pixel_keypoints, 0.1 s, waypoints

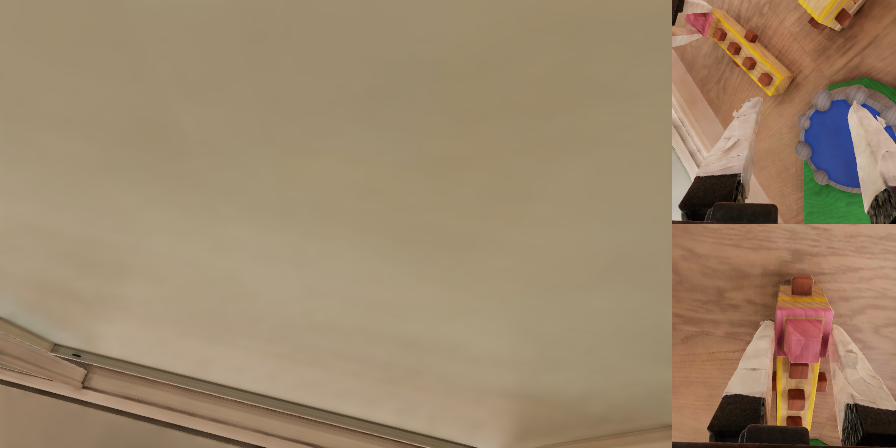R -207 130 933, -17 45 88, 6 -88 46, 30. L 14 49 873, -62 24 75, 74 -16 66, 48. Camera 952, 0 -46 -89

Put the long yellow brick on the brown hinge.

R390562470391607481393591466 L572554481525559475502581461
